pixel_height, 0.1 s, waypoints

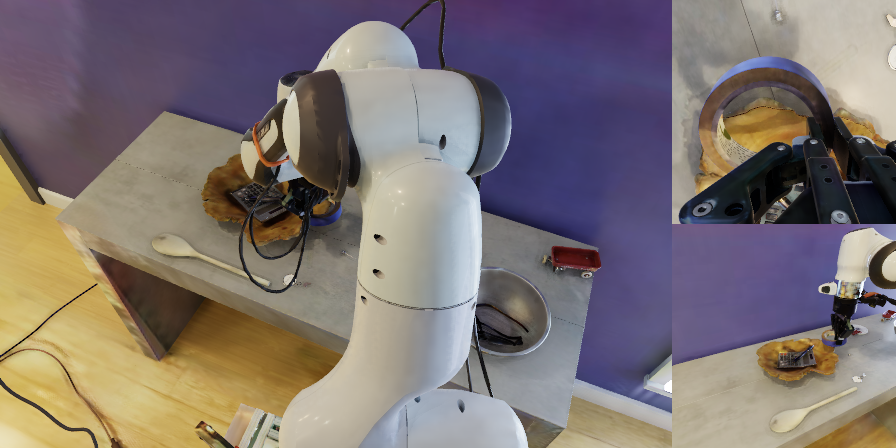R -70 885 746, -2 100 -2, -66 -3 -75, 14. Camera 988, 0 78 63, 100 1 0

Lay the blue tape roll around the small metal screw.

R334241090502499498486
